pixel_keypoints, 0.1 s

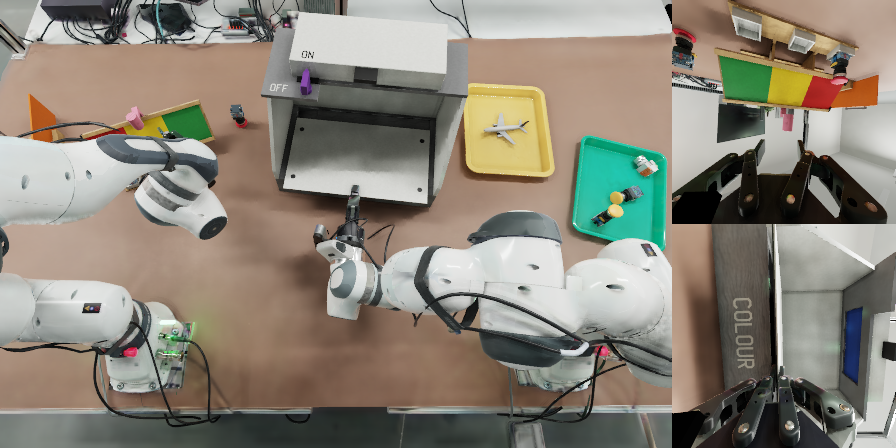R 54 -93 1039, 12 -92 37, -3 -37 -93, 5. L -473 -218 953, -59 -66 47, -78 61 -14, 53. Camera 1042, -1 -35 -94

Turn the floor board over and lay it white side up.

R515510498519452495519448502 L330414524300383519325362523
